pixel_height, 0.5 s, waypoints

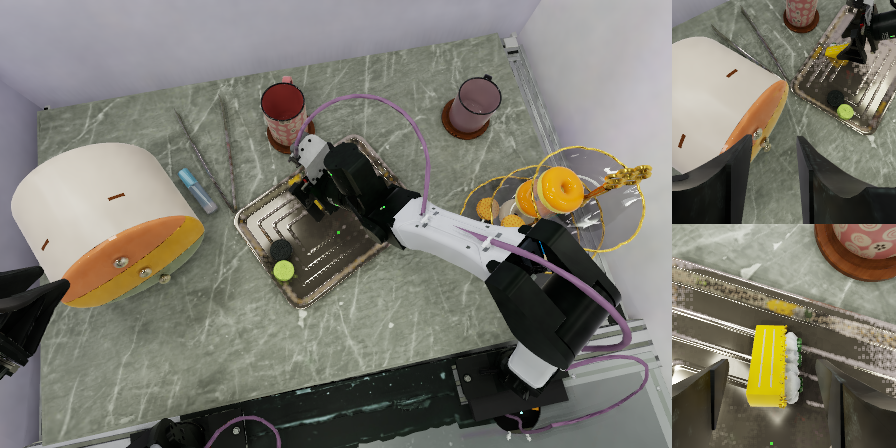R -48 710 268, -66 58 48, 58 0 81, 67. L -306 386 42, 32 42 85, 93 0 -36, 34. Camera 761, 0 97 26, 100 0 0

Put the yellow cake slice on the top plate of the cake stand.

R313190031501500501499 L042281375500500500501
